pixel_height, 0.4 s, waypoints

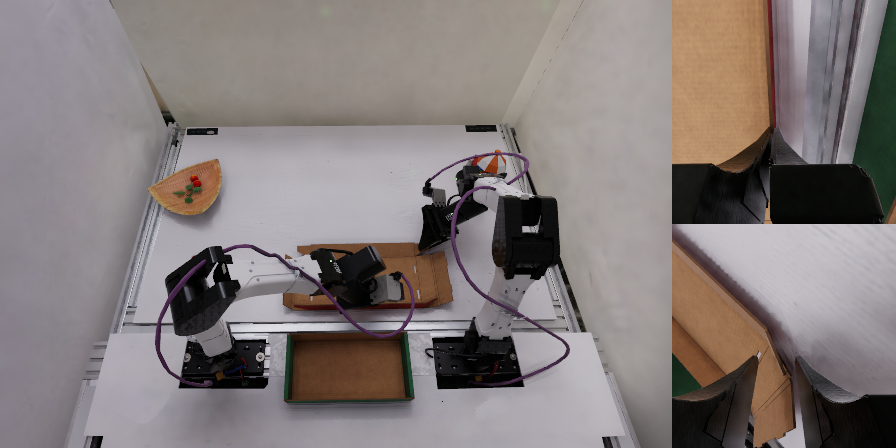R 235 920 479, -64 77 -3, 71 60 37, 35. L 38 912 303, 42 91 2, 2 1 -100, 2. Camera 937, -1 86 51, 100 1 0

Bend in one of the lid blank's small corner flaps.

R423239027507503499478 L356305026500500500498
